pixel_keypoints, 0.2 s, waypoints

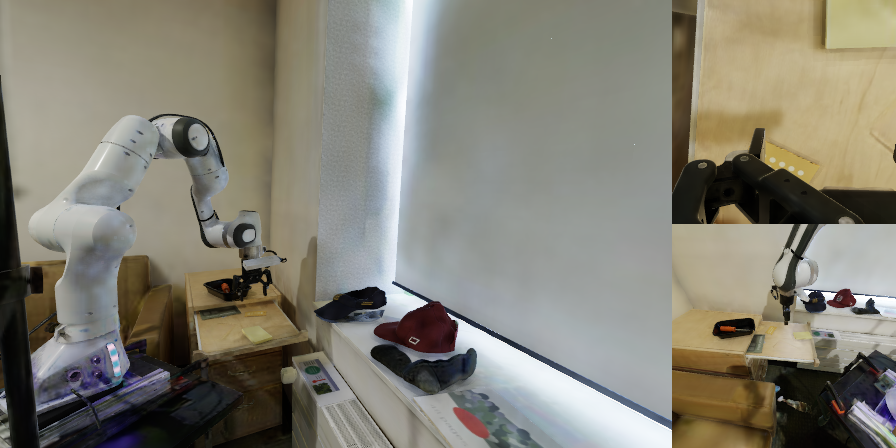R -322 294 1301, 3 99 13, -82 10 -56, 91. Camera 555, 2 -99 -12

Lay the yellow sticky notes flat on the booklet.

R423573448436615449411624448
